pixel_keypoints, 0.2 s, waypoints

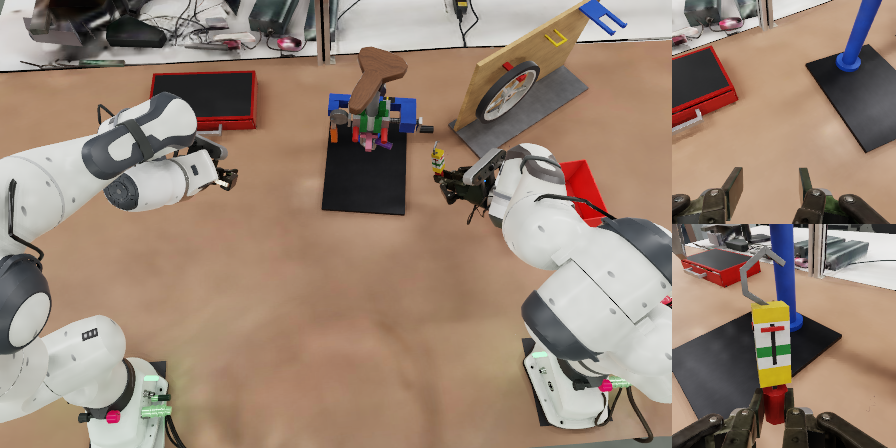R 272 -123 1305, -60 -34 72, 72 -62 31, 21. L -262 -129 1183, 31 -20 93, 89 42 -20, 50. Camera 1267, -1 -41 -91

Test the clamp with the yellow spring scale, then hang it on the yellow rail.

R645447497605431501611424496 L360427500401426501378410499
